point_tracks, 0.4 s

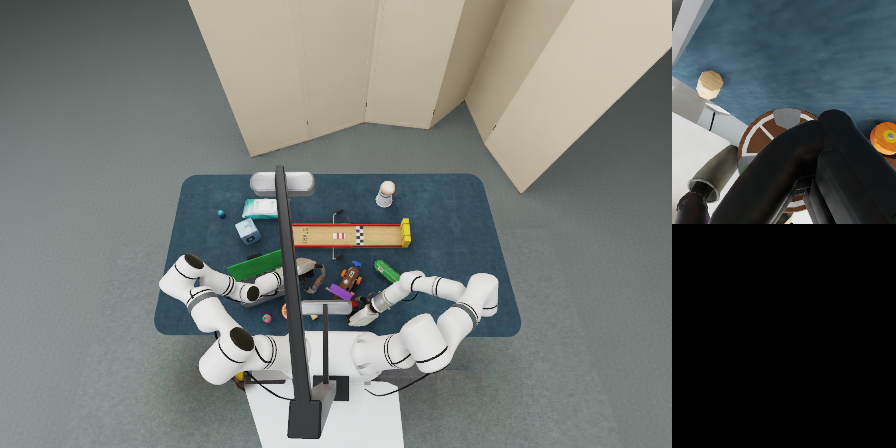R 70 309 1206, -13 -21 97, -42 90 14, 22, tips -17 97 116, -34 122 143, -32 80 87, -42 81 67, -56 83 55. L -75 230 1199, 57 74 36, 49 -66 57, 72, tips -2 82 133, 11 148 146, 18 80 84, 35 78 77, 50 82 63. Camera 1260, -2 -43 -90
0: (360.5, 319.1, 1.090)
1: (356.4, 298.8, 1.204)
2: (351.8, 308.2, 1.209)
3: (-0.017, 0.097, 0.116)
4: (-0.034, 0.122, 0.143)
5: (-0.032, 0.080, 0.087)
6: (-0.042, 0.081, 0.067)
7: (-0.056, 0.083, 0.055)
10: (297.7, 261.8, 1.156)
11: (322.9, 274.4, 1.225)
12: (310.3, 292.6, 1.173)
13: (-0.002, 0.082, 0.133)
14: (0.011, 0.148, 0.146)
15: (0.018, 0.080, 0.084)
16: (0.035, 0.078, 0.077)
17: (0.050, 0.082, 0.063)

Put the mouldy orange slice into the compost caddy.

0: (360.4, 319.0, 1.090)
1: (355.4, 300.7, 1.205)
2: (352.7, 306.2, 1.208)
3: (-0.017, 0.096, 0.117)
4: (-0.034, 0.121, 0.143)
10: (280.9, 255.5, 1.058)
11: (300.2, 269.1, 1.153)
12: (287.1, 283.4, 1.121)
